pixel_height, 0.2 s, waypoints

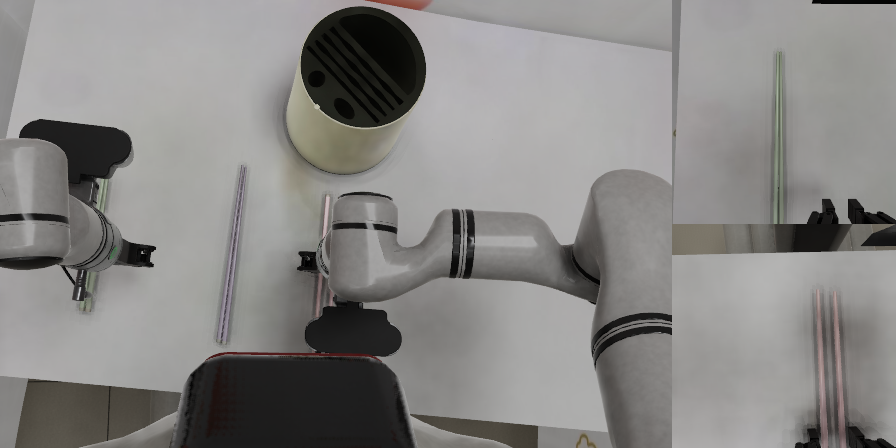R 74 886 69, 0 100 0, -100 0 8, 32. L -179 814 73, 0 100 0, 100 0 -9, 17. Camera 905, 9 99 14, 100 -9 0

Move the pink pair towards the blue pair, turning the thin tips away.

R330268013500500500503 L125258091500500500499
